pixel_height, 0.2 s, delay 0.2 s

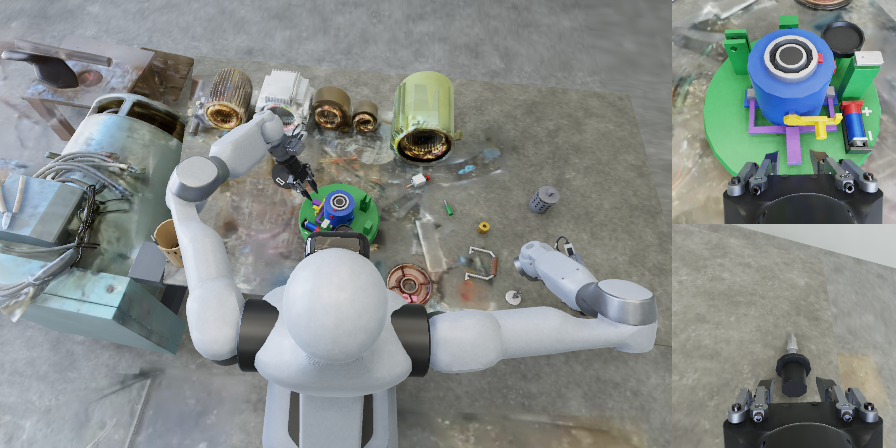R 772 1240 374, 69 68 -23, -6 -26 -96, 48. L -63 1191 733, 43 87 -25, -50 0 -86, 35. Camera 1291, 1 89 46, 100 -1 0

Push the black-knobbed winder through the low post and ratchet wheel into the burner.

R579304045500500500499 L313195100500500500501
